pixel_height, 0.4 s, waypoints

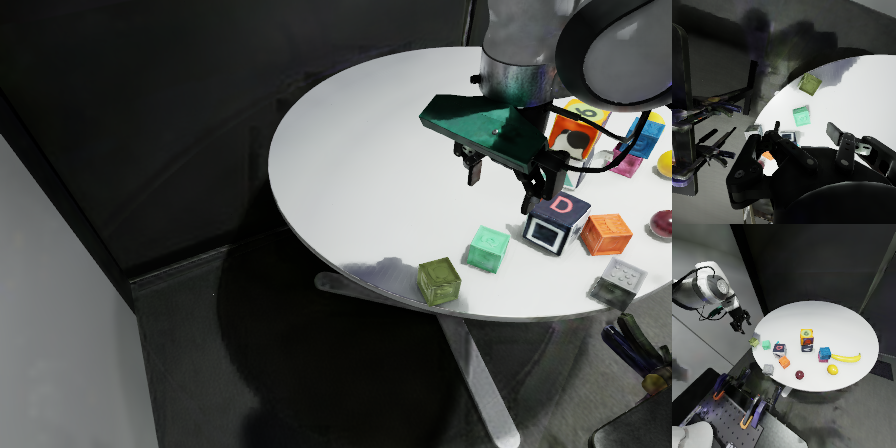R 196 429 453, 7 100 1, -65 3 76, 82. Camera 649, -5 72 69, 100 7 0

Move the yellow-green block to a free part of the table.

R440269063500554508499
